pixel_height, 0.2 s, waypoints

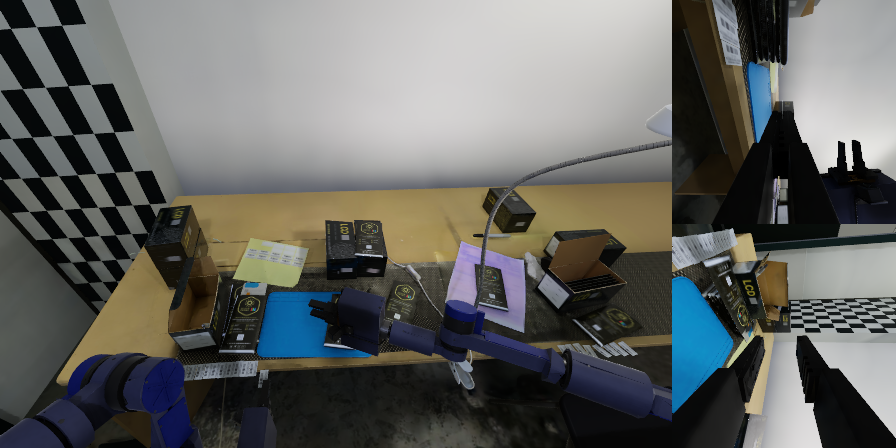R -41 551 372, -93 8 37, -6 -100 6, 24. L -151 690 264, -4 0 100, 0 -100 0, 0. Base. Camera 744, 0 64 77, 100 -1 0

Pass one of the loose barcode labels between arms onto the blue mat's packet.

R322313187503491503501 L266387053 B500500500
